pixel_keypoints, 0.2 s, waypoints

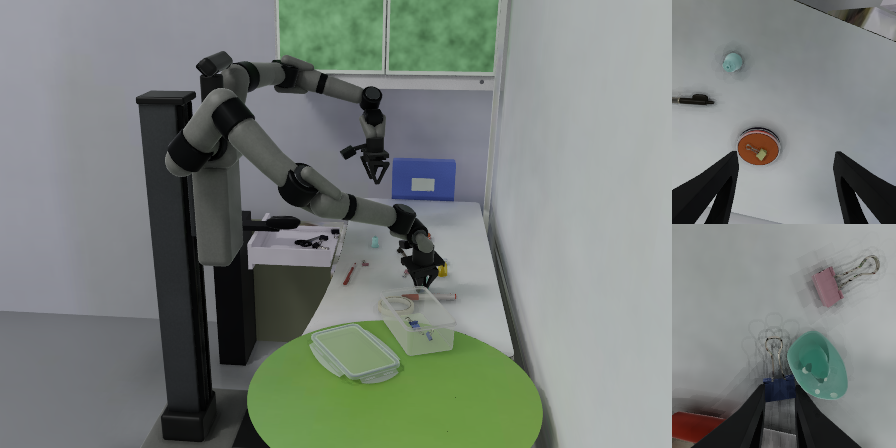R 231 172 1874, 2 85 52, 94 -20 29, 18. L 123 -146 2208, 1 94 34, -24 -33 91, 60. Camera 815, 0 -94 -34

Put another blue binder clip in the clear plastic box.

R588527493583584494590582491 L539377500535426502542438498
